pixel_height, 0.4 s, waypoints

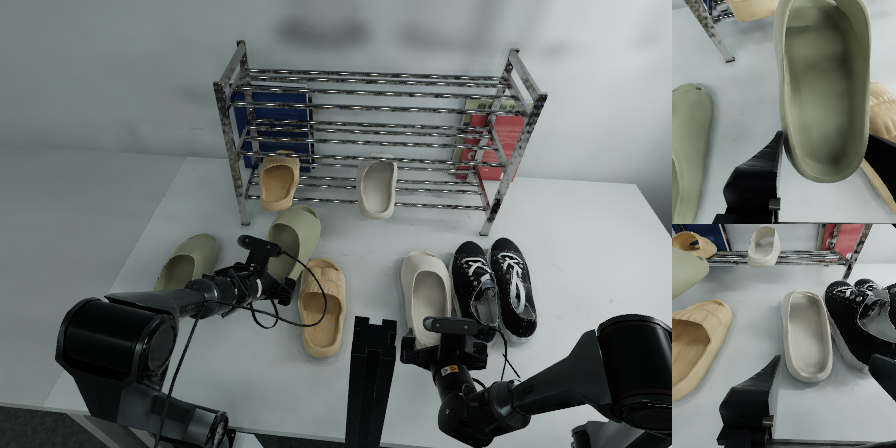R 198 720 398, 8 50 86, 100 -1 -9, 100. L -138 723 530, 18 74 65, 94 5 -32, 84. Camera 806, 0 72 70, 100 0 0

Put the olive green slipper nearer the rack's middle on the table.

R438336086500500500501 L240304050497488497459
